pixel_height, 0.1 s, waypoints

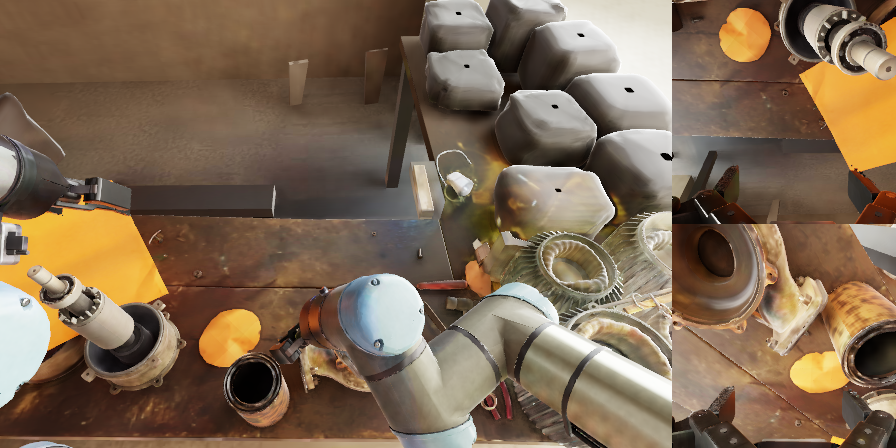R -56 607 246, -34 88 32, -69 0 -73, 87. L -334 401 330, -2 88 47, -100 -1 -1, 88. Camera 815, 0 80 60, 100 0 0

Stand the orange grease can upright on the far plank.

R277363184500489500500
